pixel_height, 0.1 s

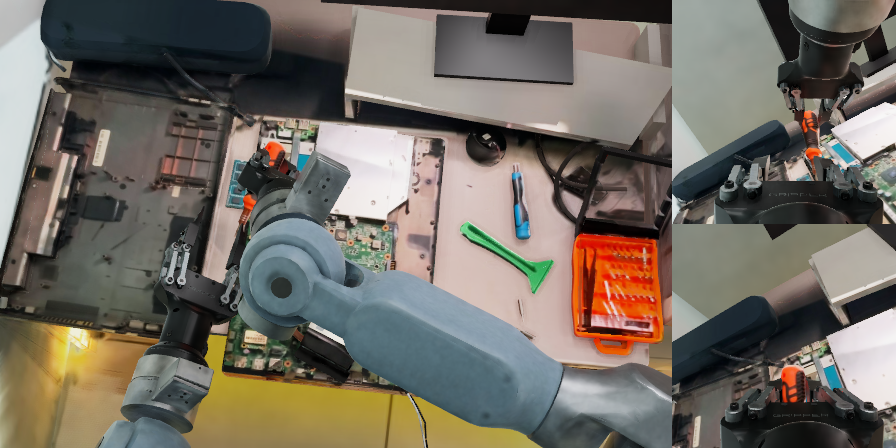R -76 953 416, -13 71 69, 85 44 -29, 25. L -134 940 327, 18 25 95, 85 44 -28, 49. Camera 1063, 0 94 33, 100 0 0

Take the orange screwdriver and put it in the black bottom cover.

R264157115502501502475 L224218123501502502499
